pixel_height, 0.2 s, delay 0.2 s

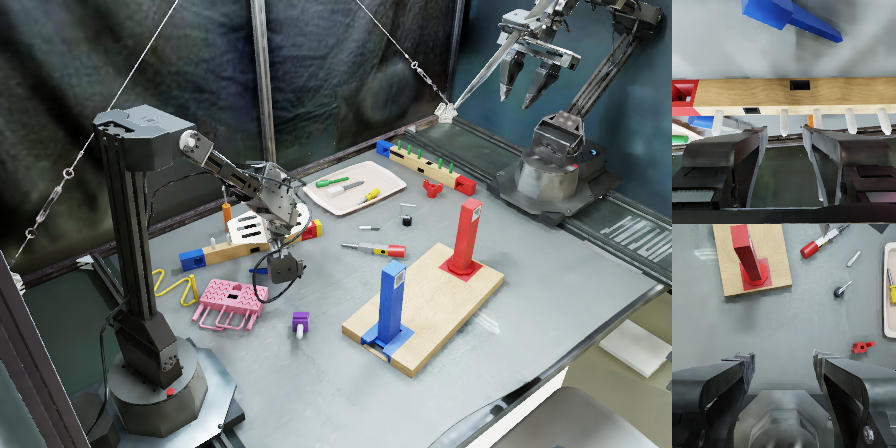R 336 453 989, -35 90 -27, -62 0 78, 40. L -149 691 903, -28 71 64, -92 -1 -39, 27. Camera 755, 0 60 80, 100 0 0

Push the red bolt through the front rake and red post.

R516100302500500500499 L263228077500500500501
